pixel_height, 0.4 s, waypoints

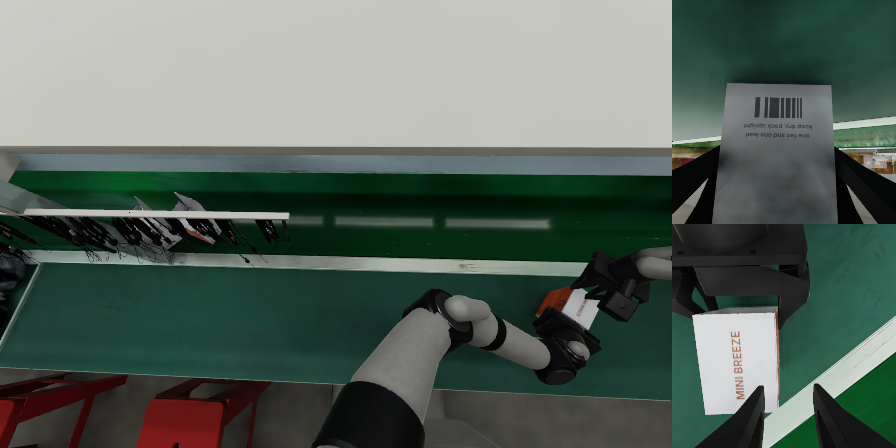R 541 645 111, -18 97 -18, -75 -2 66, 30. L 544 745 56, 49 68 55, -74 0 67, 64. Camera 794, -4 91 41, 100 4 0

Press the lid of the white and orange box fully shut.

R585292148499499498499 L560319049500500500496
